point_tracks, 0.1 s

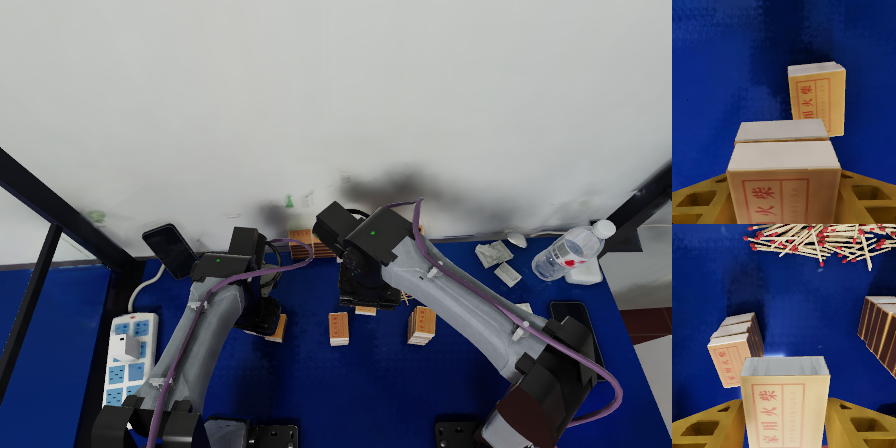R 56 136 703, 1 48 88, 99 9 -7, 36. L -154 190 757, 0 49 87, 97 21 -11, 36. Camera 846, -1 -47 -88
0: (371.1, 274.8, 0.598)
1: (351.2, 297.5, 0.705)
2: (382.3, 300.8, 0.701)
10: (244.5, 302.1, 0.653)
11: (270.7, 324.7, 0.754)
12: (243.5, 317.9, 0.761)

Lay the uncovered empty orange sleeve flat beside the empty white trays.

0: (395.2, 274.3, 0.597)
1: (371.0, 295.7, 0.704)
2: (399.5, 298.0, 0.703)
10: (255.6, 304.7, 0.669)
11: (278.8, 325.0, 0.772)
12: (254.1, 319.8, 0.777)
